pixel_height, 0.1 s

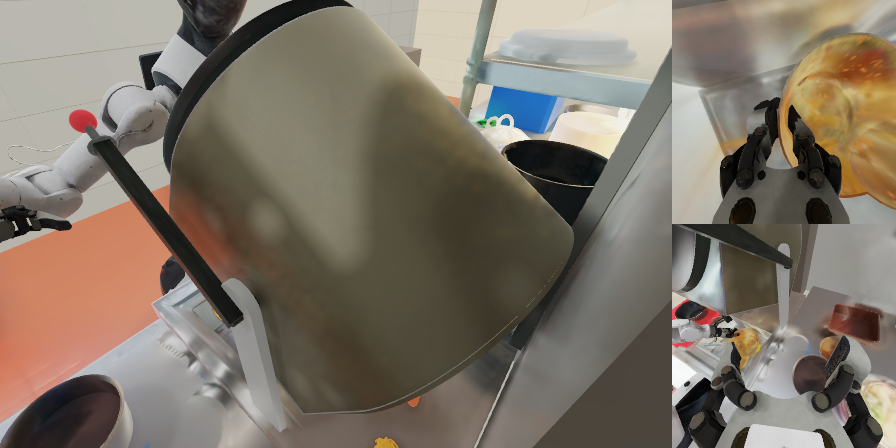R -440 324 356, 93 29 -22, -23 0 -97, 121. L -77 784 627, 24 76 -61, -83 -16 -53, 9. Camera 846, 0 60 80, 100 0 0

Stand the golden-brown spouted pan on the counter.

L310300096500497500491
